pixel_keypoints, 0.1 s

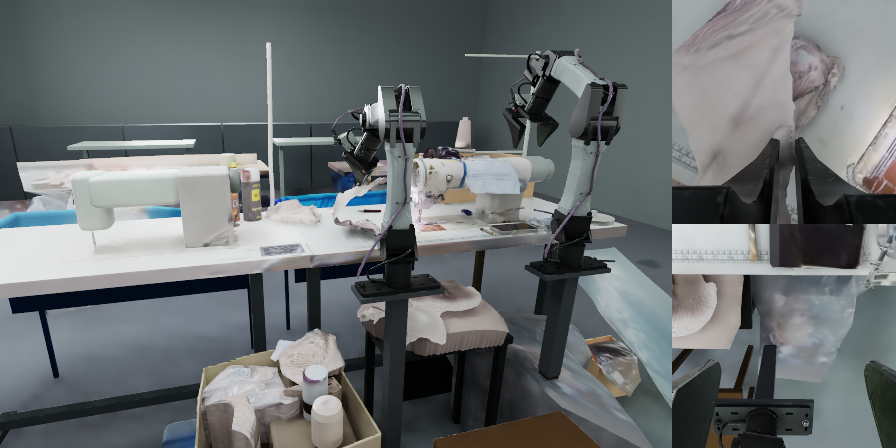R 603 -257 1283, -13 70 70, 96 -9 26, 87. L 77 -139 1323, -35 54 77, 60 -50 63, 9. Camera 438, 0 -96 -29

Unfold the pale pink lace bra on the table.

L534367475527401482525407488
